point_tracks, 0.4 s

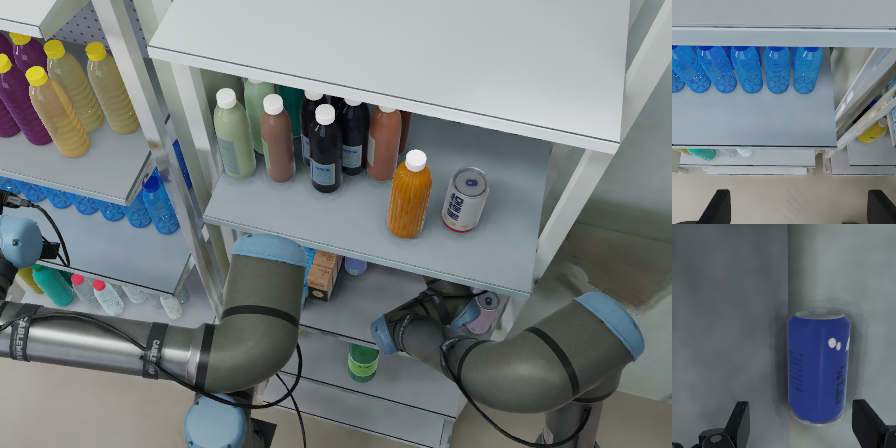R 269 34 1617, 28 -11 96, 20 -97 -17, 70. L -556 35 1249, 14 3 99, 97 21 -14, 88. Camera 1505, 0 -51 -86
0: (441.8, 245.0, 1.502)
1: (443.9, 255.9, 1.624)
2: (452.4, 219.9, 1.609)
10: (-6.0, 242.6, 1.130)
11: (61.8, 249.3, 1.241)
12: (9.3, 236.7, 1.257)

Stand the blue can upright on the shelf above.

0: (449.8, 228.6, 1.550)
1: (452.5, 242.3, 1.670)
2: (460.8, 207.0, 1.658)
10: (-5.9, 242.5, 1.130)
11: (61.9, 249.2, 1.241)
12: (9.3, 236.6, 1.256)
